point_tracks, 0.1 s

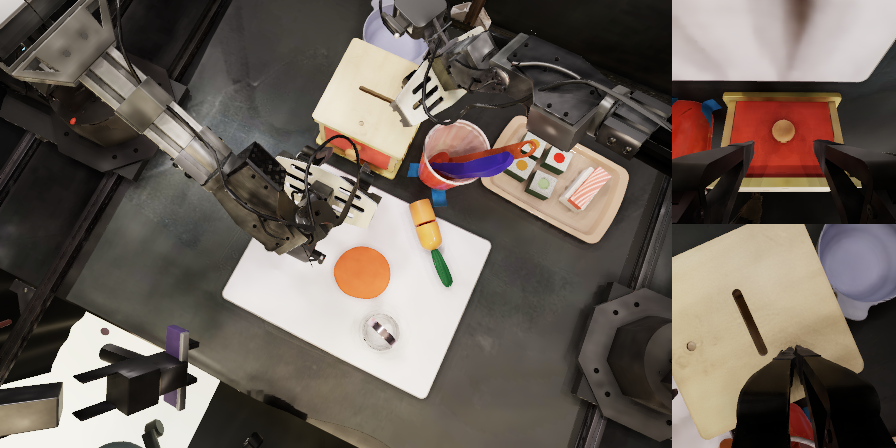R 107 -200 633, -34 -19 92, 74 -66 13, 0. L 15 -95 656, 29 -45 85, -90 -43 8, 50. Camera 707, 0 -19 -98
0: (457.6, 78.5, 0.522)
1: (404.1, 92.6, 0.632)
2: (413.8, 84.2, 0.634)
10: (320.5, 192.0, 0.554)
11: (325.2, 152.0, 0.658)
12: (366.5, 171.2, 0.653)

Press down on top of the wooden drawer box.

0: (452.3, 83.9, 0.531)
1: (400.0, 96.6, 0.640)
2: (409.5, 88.2, 0.642)
10: (320.6, 191.9, 0.554)
11: (325.2, 151.9, 0.659)
12: (366.6, 171.1, 0.653)
